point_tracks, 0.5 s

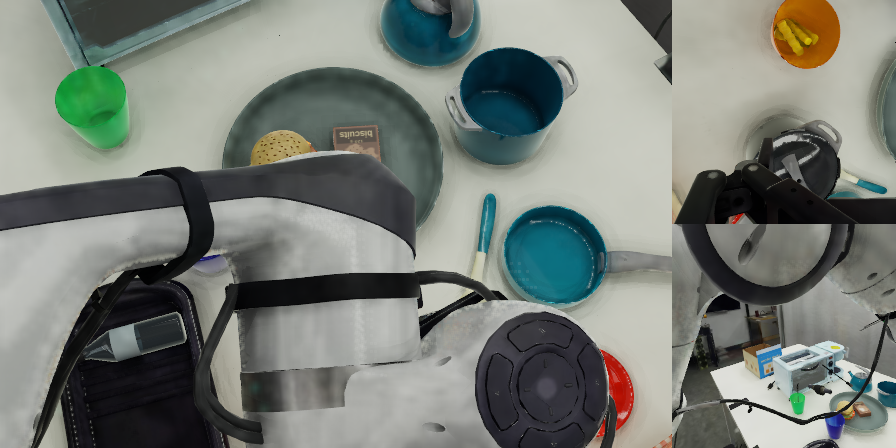R 52 126 734, -12 15 98, -24 -96 12, 88. Camera 918, 0 -38 -93
0: (429.8, 376.2, 0.616)
1: (414.2, 437.0, 0.727)
2: (381.7, 311.1, 0.740)

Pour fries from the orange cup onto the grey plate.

0: (428.3, 391.4, 0.649)
1: (352.7, 453.5, 0.745)
2: (354.9, 326.5, 0.765)
